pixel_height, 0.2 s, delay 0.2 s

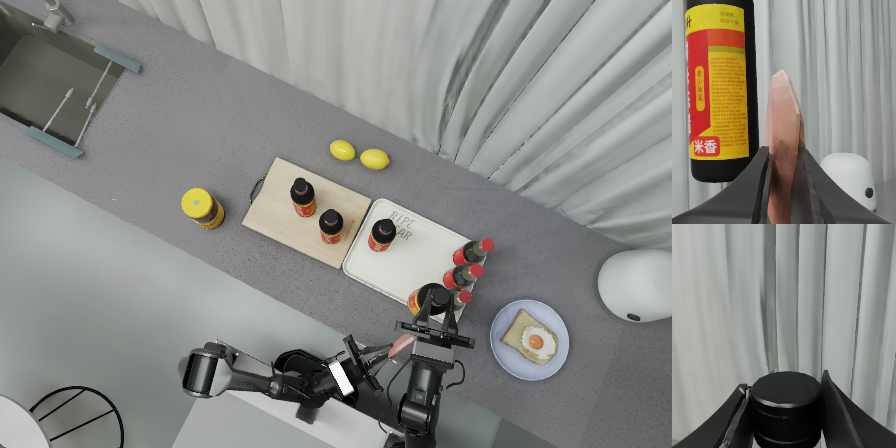R 197 910 55, 23 -6 97, 97 0 -23, 30. L 122 1116 -51, 82 -35 46, 51 8 -86, 10. Camera 1418, 0 98 21, 100 0 0

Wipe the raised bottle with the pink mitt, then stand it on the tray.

R442299510500502500470 L392357291508504504490
